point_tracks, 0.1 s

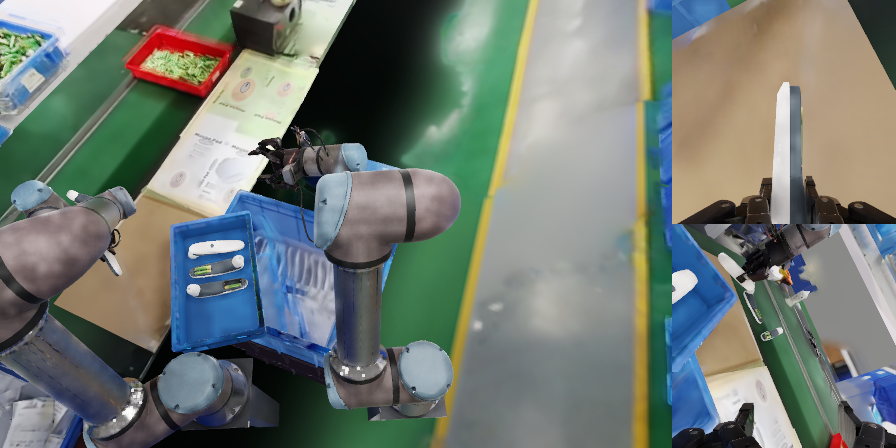R -224 -164 1111, -90 -1 44, -22 -85 -48, 70. L -680 89 1174, 7 50 86, -77 58 -28, 28. Camera 1181, 0 -49 -87
0: (292.5, 163.0, 1.058)
1: (261.0, 179.9, 1.132)
2: (250.7, 150.2, 1.089)
10: (80.9, 234.5, 1.071)
11: (98.5, 258.9, 1.168)
12: (113.5, 249.2, 1.181)

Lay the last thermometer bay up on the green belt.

0: (292.1, 162.5, 1.057)
1: (263.7, 174.9, 1.144)
2: (246.7, 154.3, 1.074)
10: (101.6, 200.6, 1.052)
11: (126.2, 226.7, 1.149)
12: (131.5, 221.4, 1.157)
